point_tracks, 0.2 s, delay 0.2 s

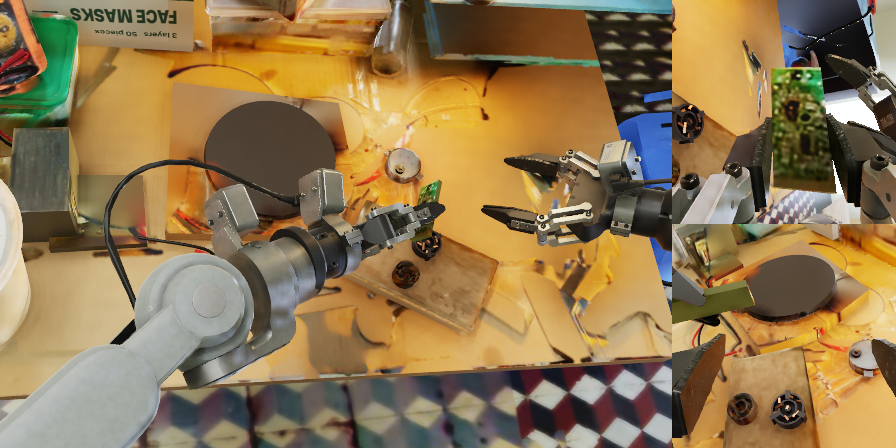R 180 -43 802, -89 -20 40, 42 -68 60, 84. L 97 -9 777, 73 -25 64, 56 -32 -77, 30. Camera 847, 18 -40 -90
0: (611.3, 206.1, 0.753)
1: (484.3, 216.5, 0.771)
2: (511.3, 156.2, 0.833)
10: (345.9, 245.0, 0.701)
11: (441.8, 207.6, 0.758)
12: (411.7, 222.6, 0.796)

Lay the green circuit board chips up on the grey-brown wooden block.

0: (585.7, 190.1, 0.773)
1: (463.9, 204.1, 0.808)
2: (495.7, 150.0, 0.864)
10: (348.4, 242.4, 0.709)
11: (420.3, 217.4, 0.794)
12: (405.3, 219.6, 0.807)
